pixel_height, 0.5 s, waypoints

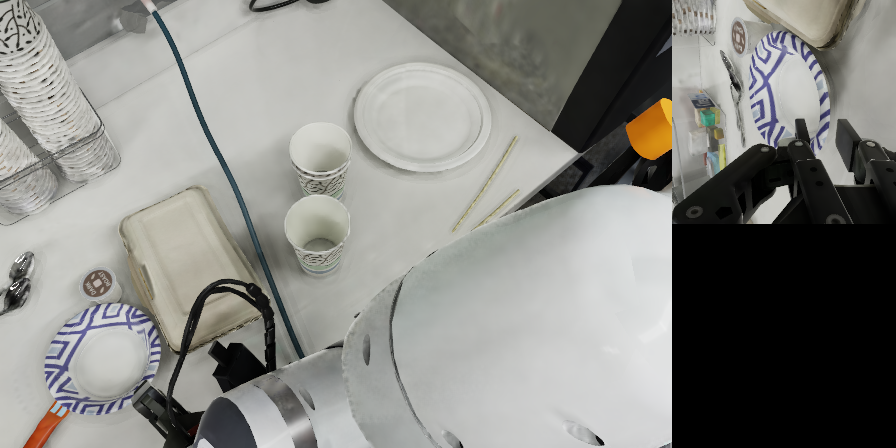R -231 706 130, -64 57 51, 44 82 -36, 27. Camera 777, -1 89 46, 100 1 0

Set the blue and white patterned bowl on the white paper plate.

R146396068505500504501
